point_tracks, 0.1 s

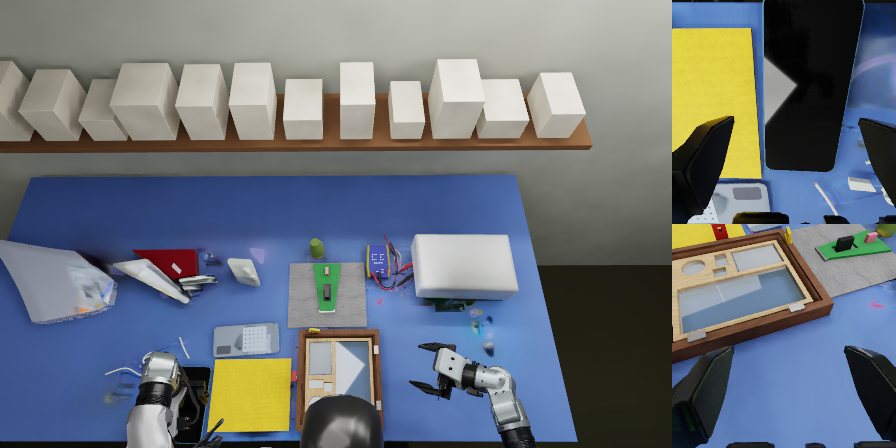R 185 313 965, -81 -2 59, 34 -83 45, 75. L -332 391 961, 2 59 80, -100 0 2, 81. Camera 1095, -1 -46 -89
0: (472.7, 376.9, 0.894)
1: (413.4, 385.8, 0.944)
2: (424.3, 344.5, 0.986)
10: (168.1, 384.4, 0.865)
11: (163.3, 400.3, 0.962)
12: (208.7, 400.6, 0.960)

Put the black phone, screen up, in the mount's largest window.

0: (472.6, 376.9, 0.894)
1: (413.3, 386.0, 0.943)
2: (424.3, 344.4, 0.986)
10: (166.3, 386.4, 0.875)
11: (160.3, 402.0, 0.971)
12: (205.7, 402.4, 0.971)
